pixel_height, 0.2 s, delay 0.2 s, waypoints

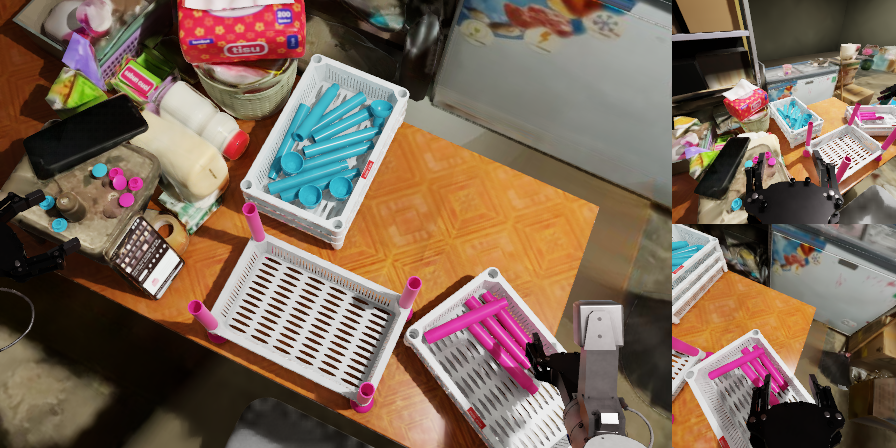R 301 857 139, 11 74 67, 99 -10 -5, 57. L -335 710 256, 74 26 62, 64 0 -77, 70. Camera 1018, 0 94 34, 100 0 0

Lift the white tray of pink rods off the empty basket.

R526371144467470486487
